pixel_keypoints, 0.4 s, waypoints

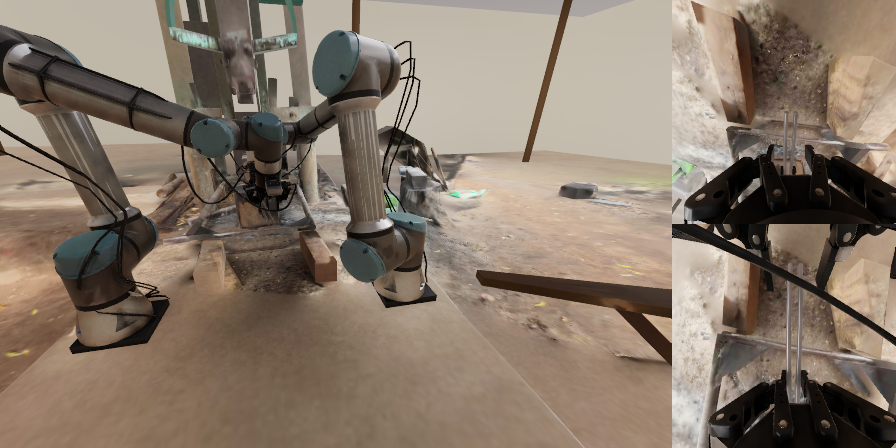R -283 -71 1025, 0 93 38, -92 16 -37, 25. L -230 -59 896, -19 63 76, -92 15 -36, 53. Camera 501, -1 -92 -38

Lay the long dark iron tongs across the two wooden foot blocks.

R425427500431473495425473504 L434453517424492517443488513
